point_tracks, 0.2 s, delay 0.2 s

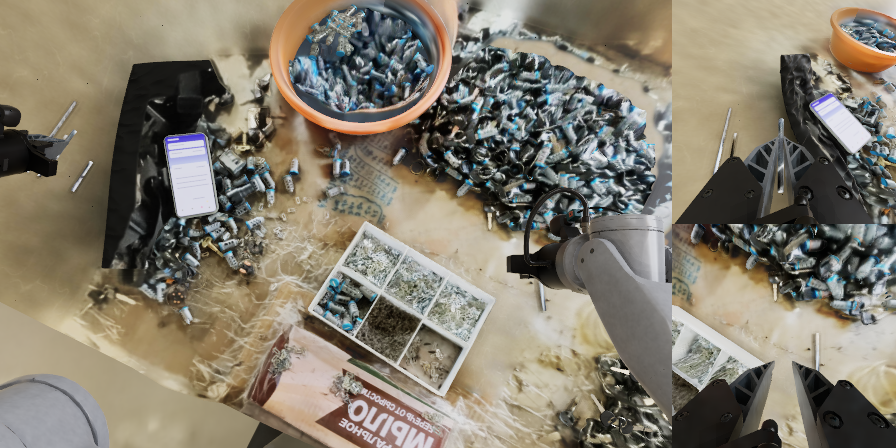R 312 75 869, -9 14 99, 99 6 9, 19. L -456 -129 895, 32 -27 91, 89 40 -20, 5. Camera 953, 0 -30 -95
0: (567.2, 265.3, 0.751)
1: (517.1, 269.9, 0.867)
2: (540.6, 271.0, 0.870)
10: (-2.7, 158.0, 0.786)
11: (67.7, 149.5, 0.892)
12: (55.8, 143.9, 0.897)

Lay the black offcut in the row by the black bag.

0: (586.8, 269.7, 0.785)
1: (541.7, 277.7, 0.903)
2: (565.6, 276.8, 0.903)
10: (10.7, 174.4, 0.872)
11: (67.4, 162.0, 0.982)
12: (58.0, 157.7, 0.984)
